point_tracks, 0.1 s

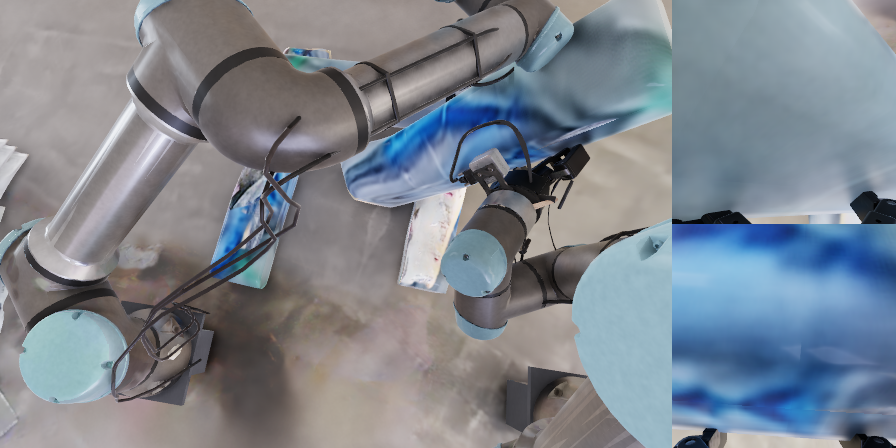R 361 -116 658, 63 -56 54, 50 -25 -83, 87. L 291 -192 754, 11 82 56, -91 -15 39, 88. Camera 937, -2 -28 -96
0: (522.7, 192.1, 0.593)
1: (520.2, 167.3, 0.703)
2: (580.8, 142.4, 0.613)
10: (492.4, 60.6, 0.687)
11: (456.7, 124.5, 0.775)
12: (515.2, 127.1, 0.733)

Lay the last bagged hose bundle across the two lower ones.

0: (520.4, 191.8, 0.596)
1: (518.8, 164.8, 0.704)
2: (580.7, 143.4, 0.614)
10: (492.0, 60.6, 0.686)
11: (456.5, 124.6, 0.774)
12: (515.0, 127.3, 0.731)
